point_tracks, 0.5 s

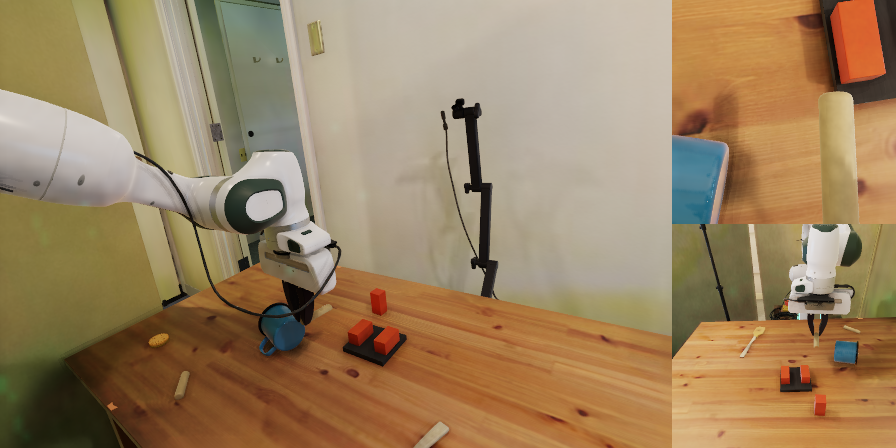R -67 191 744, 13 95 29, 69 12 -72, 17. Camera 506, -13 -95 -29
0: (293.3, 263.7, 0.709)
1: (297.6, 314.8, 0.757)
2: (308.8, 320.3, 0.730)

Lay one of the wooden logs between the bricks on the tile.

0: (347.5, 273.2, 0.722)
1: (350.4, 324.2, 0.764)
2: (359.0, 327.0, 0.750)
